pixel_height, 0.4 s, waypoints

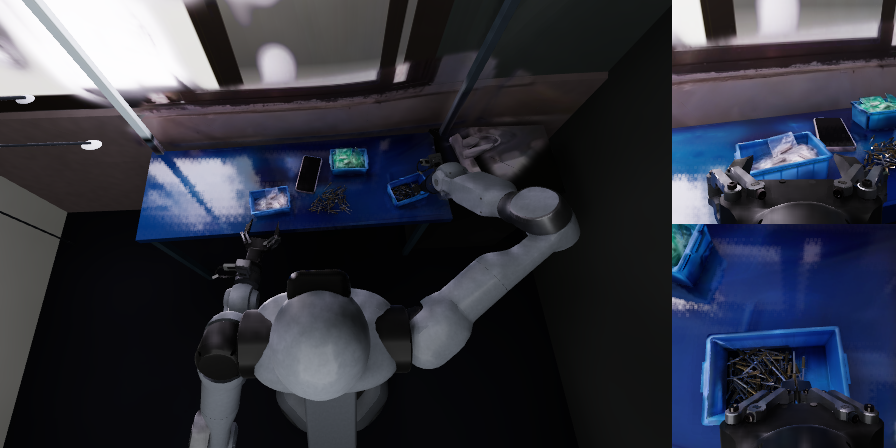R 307 1165 607, -12 93 36, 95 1 30, 3. L -242 1095 445, 13 25 96, 99 1 -13, 90. Camera 1201, 0 93 37, 100 0 0

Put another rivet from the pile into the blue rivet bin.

R416190032500501500497
